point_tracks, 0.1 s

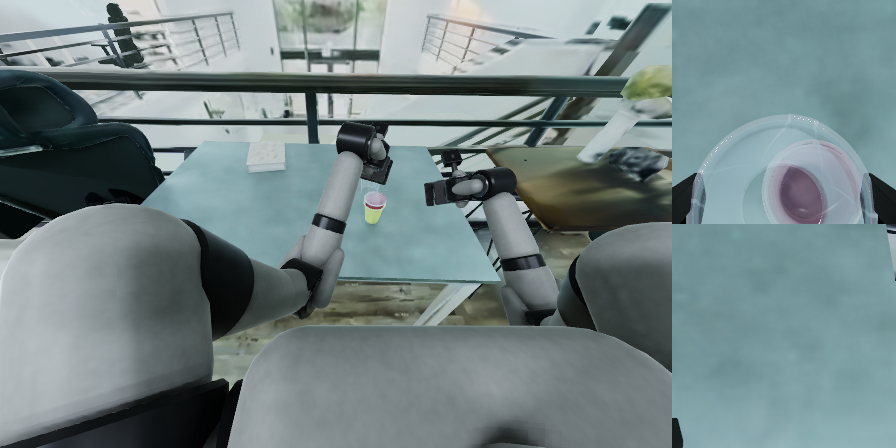R 334 -98 667, 12 -7 99, 98 -13 -13, 89. L 107 -151 630, 30 1 95, 91 31 -29, 65. Base. Camera 554, 1 -68 -73
0: (459.9, 189.6, 0.548)
1: (424.4, 195.5, 0.674)
2: (460.8, 190.2, 0.660)
10: (365.4, 161.2, 0.516)
11: (386.0, 176.7, 0.618)
12: (358.7, 169.8, 0.642)
base: (0.000, 0.000, 0.000)

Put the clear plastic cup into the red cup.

0: (460.1, 189.5, 0.548)
1: (424.4, 195.5, 0.673)
2: (460.9, 190.2, 0.659)
10: (368.2, 161.6, 0.518)
11: (388.1, 177.1, 0.620)
12: (361.0, 170.1, 0.645)
